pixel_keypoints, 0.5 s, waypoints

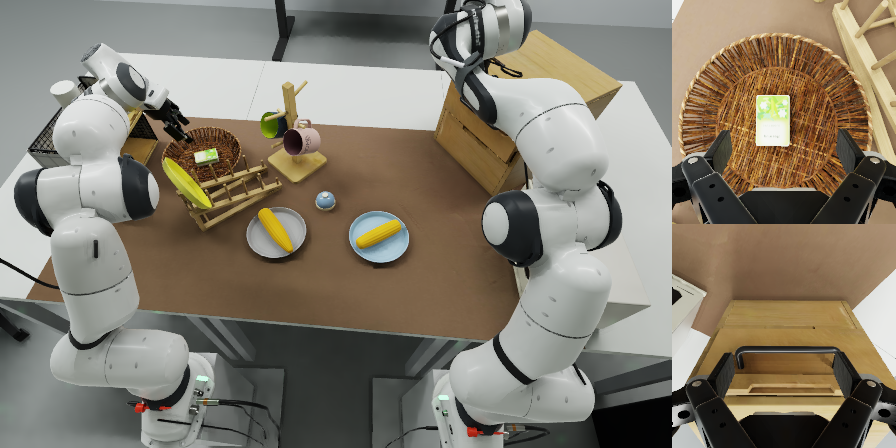R 362 -347 985, 21 43 88, -50 -73 47, 87. L -479 -298 1190, 40 38 84, 33 79 -51, 87. Camera 998, 0 -54 -84

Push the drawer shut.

R638255499647327497619292501 L326330500357379502353350498
